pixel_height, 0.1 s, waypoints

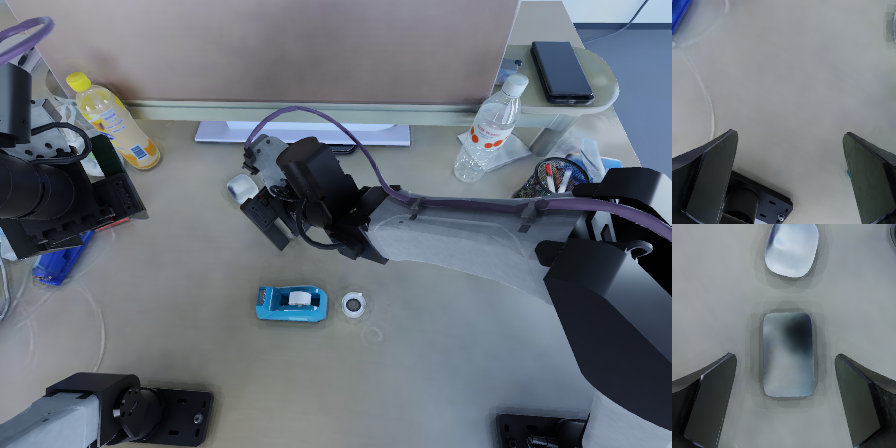R -116 491 287, -68 54 50, 59 0 81, 82. L -327 369 199, -23 86 45, 90 1 44, 87. Camera 554, -3 89 46, 100 3 0

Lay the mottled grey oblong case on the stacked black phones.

R282212044499501500499 L107223185500501500500
